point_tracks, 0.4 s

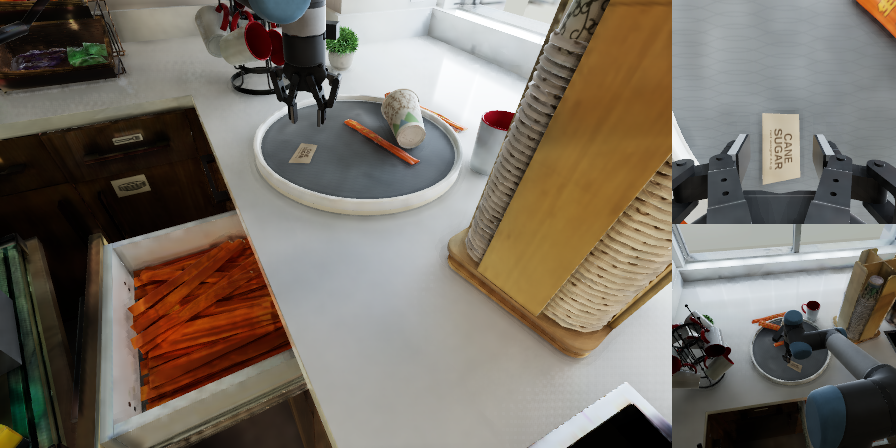R -58 -219 678, -2 72 69, 97 18 -15, 46. Camera 405, 2 -72 -69
0: (304.7, 52.5, 0.594)
1: (291.7, 114.0, 0.683)
2: (323.0, 118.2, 0.672)

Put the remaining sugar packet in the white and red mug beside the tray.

0: (305.3, 80.7, 0.631)
1: (292.9, 135.5, 0.720)
2: (322.5, 139.9, 0.709)
